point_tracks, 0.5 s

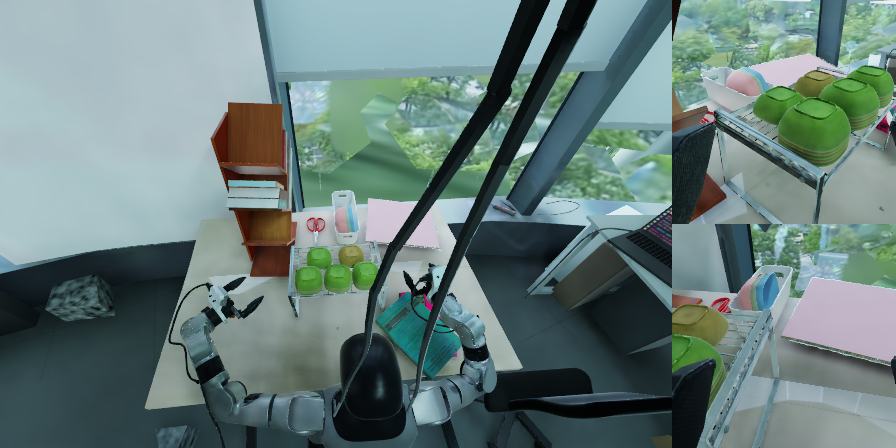R 254 142 877, -31 -58 76, 95 -22 22, 84. L -242 185 812, 70 -53 48, 71 51 -48, 84. Camera 1021, -1 -67 -74
0: (440.8, 300.1, 0.786)
1: (402.8, 274.3, 0.865)
2: (432.5, 265.6, 0.888)
10: (213.7, 317.3, 0.754)
11: (262.2, 300.1, 0.787)
12: (241.6, 277.8, 0.837)

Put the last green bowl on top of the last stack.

0: (467.0, 306.1, 0.769)
1: (426.5, 279.3, 0.852)
2: (456.7, 271.1, 0.872)
10: (213.7, 317.3, 0.755)
11: (262.3, 300.2, 0.787)
12: (241.6, 277.7, 0.837)
